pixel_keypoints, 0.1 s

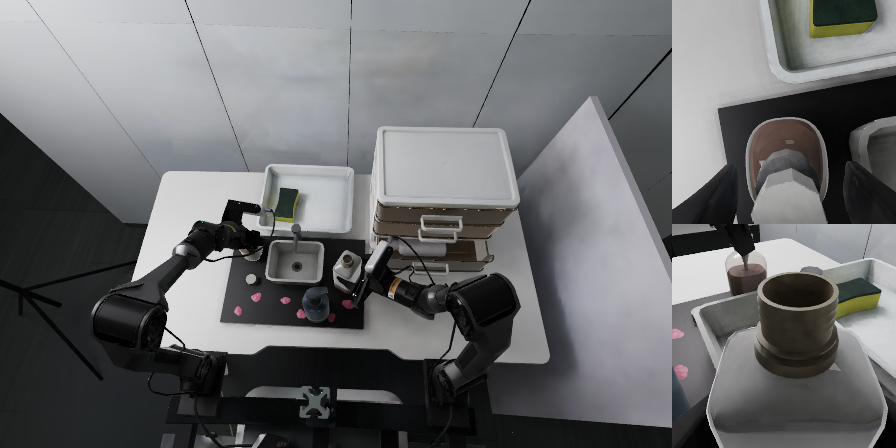R 32 117 969, -79 -28 54, 53 -76 37, 67. L -249 36 1023, 11 5 99, 98 18 -12, 58. Camera 1047, -1 -46 -89

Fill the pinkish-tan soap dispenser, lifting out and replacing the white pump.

R551592500505585502519549498 L390517474423522476393514478
